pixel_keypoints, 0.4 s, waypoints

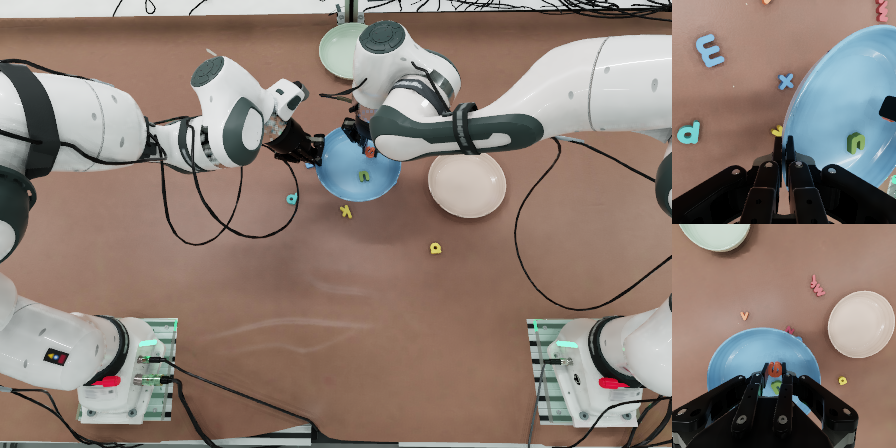R 80 -169 981, 3 31 95, 94 32 -13, 25. L -45 -146 991, 48 29 83, 88 -15 -45, 6. Camera 1044, -2 -33 -94

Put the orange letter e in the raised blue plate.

R532353529526393524534396527 L451371500484405502477408498
